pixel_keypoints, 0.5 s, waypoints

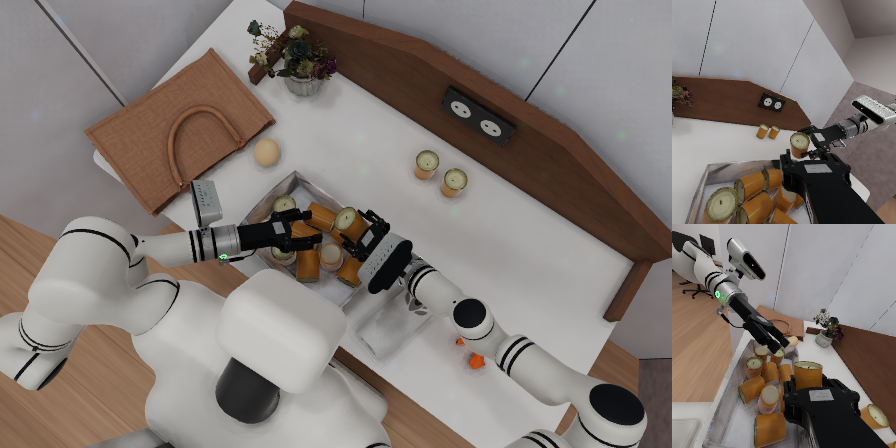R 37 5 983, -51 -45 73, 61 -79 -6, 51. L -49 6 956, 94 -16 30, 33 67 -66, 60. Camera 1118, -1 -27 -96

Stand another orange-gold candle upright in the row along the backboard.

R555550499510520499528487499 L415526499485529493471486499
